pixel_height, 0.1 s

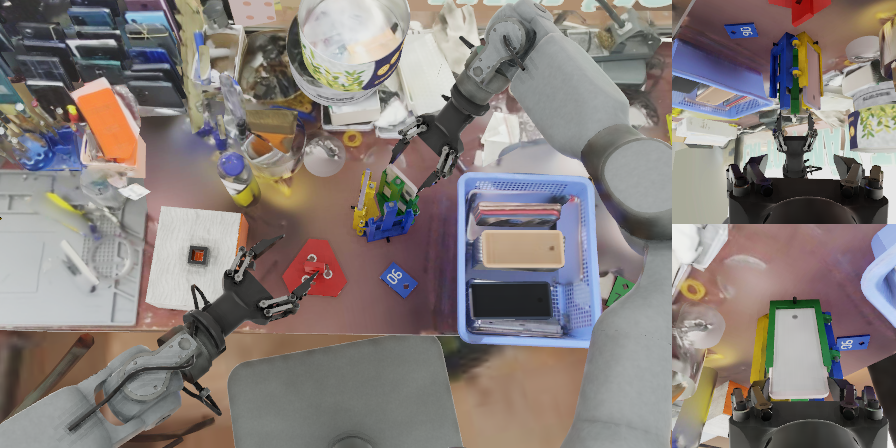R 121 1081 360, -50 73 -47, 68 0 -73, 68. L -57 949 191, 66 38 65, -70 0 72, 76. Camera 1228, 0 97 25, 100 0 0

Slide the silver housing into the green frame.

R405177147500500500492 L298256279500500500501
